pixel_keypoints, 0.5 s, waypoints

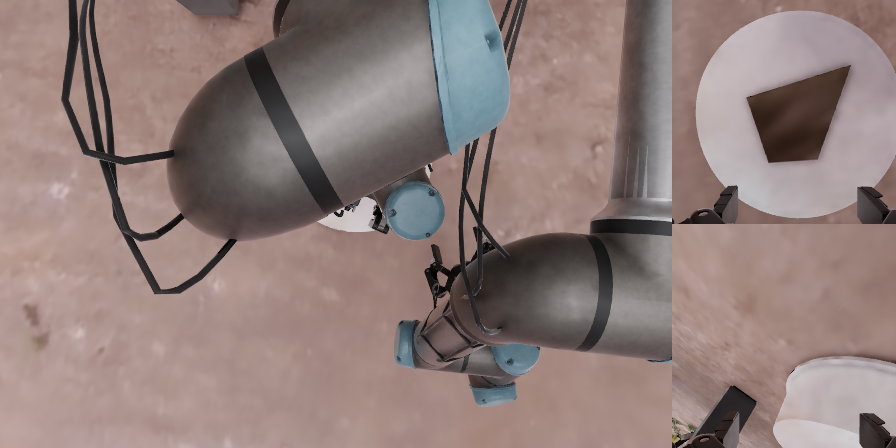R 235 25 1166, -13 -88 46, -79 38 49, 88. L 97 -69 1053, -1 -18 98, 40 -90 -16, 88. Camera 1282, 1 18 -98

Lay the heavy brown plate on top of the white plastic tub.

done
